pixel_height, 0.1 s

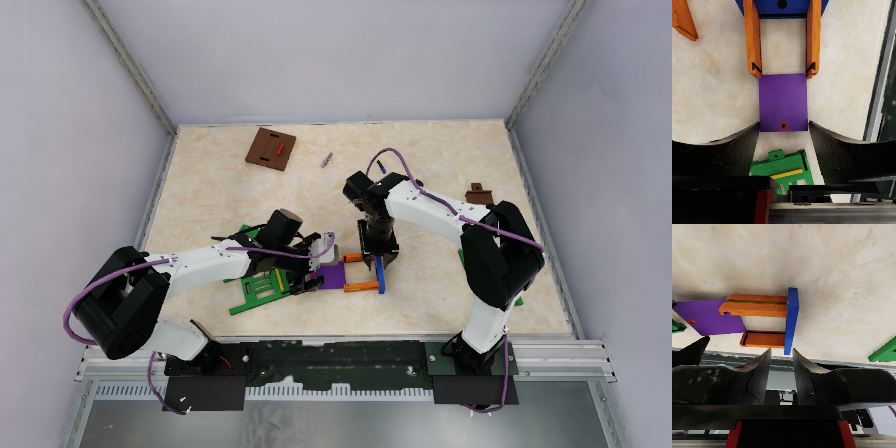R 78 789 322, -3 100 -5, 100 4 9, 32. L -78 826 311, 66 75 6, 8 1 -100, 77. Camera 862, -2 88 48, 100 3 0

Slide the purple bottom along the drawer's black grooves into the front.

R380259075505502498501 L315273035500500500488
